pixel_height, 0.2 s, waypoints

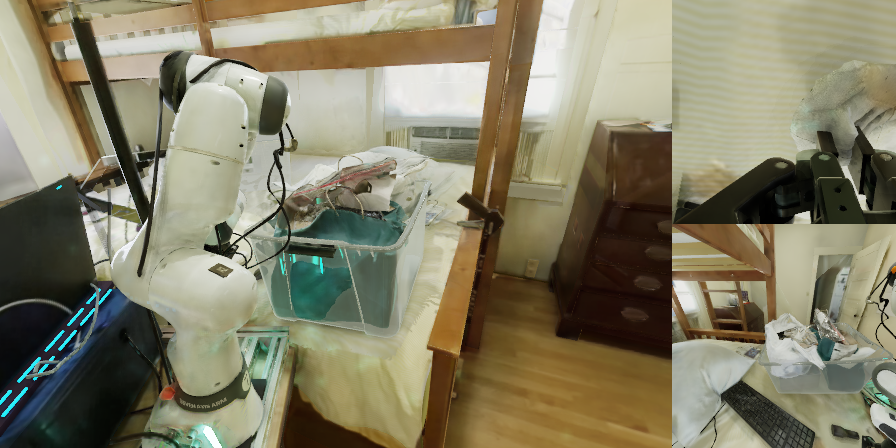R -406 608 956, 2 94 33, -96 -8 28, 9. Camera 657, -3 46 89, 100 6 0

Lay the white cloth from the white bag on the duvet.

R227260048500499499522
